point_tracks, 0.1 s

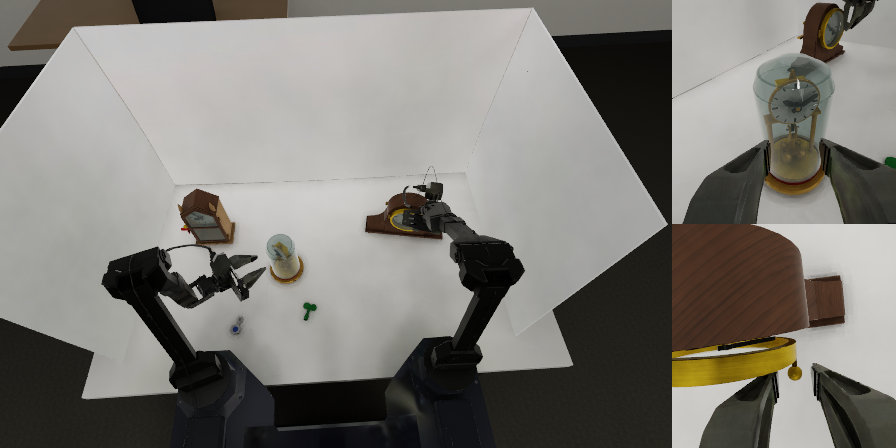R 275 14 1133, 9 23 97, 98 15 -13, 25. L -229 119 1063, 78 -37 51, 60 68 -42, 39. Camera 1092, -2 -53 -85
0: (430.3, 219.1, 1.017)
1: (416.8, 227.6, 1.136)
2: (431.2, 229.7, 1.131)
10: (219.6, 282.9, 1.001)
11: (263.2, 271.8, 1.051)
12: (253.0, 257.2, 1.075)

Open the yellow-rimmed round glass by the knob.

0: (430.1, 219.5, 1.022)
1: (417.0, 227.8, 1.141)
2: (431.0, 230.0, 1.136)
10: (219.7, 282.8, 1.002)
11: (263.3, 271.8, 1.051)
12: (253.1, 257.2, 1.076)
